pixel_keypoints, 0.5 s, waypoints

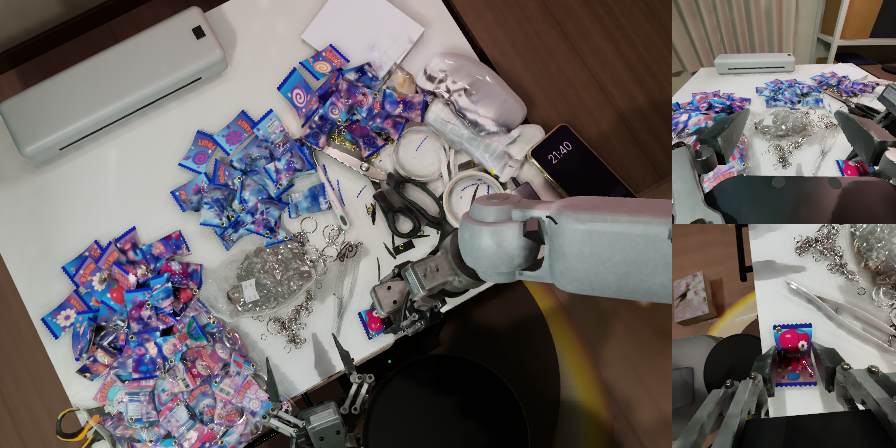R 67 137 1201, -42 41 81, -46 -87 21, 40. L -45 160 1058, -33 -82 46, 94 -34 7, 88. Camera 1214, 0 -22 -98

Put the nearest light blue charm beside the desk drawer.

R588596501558672500534604502
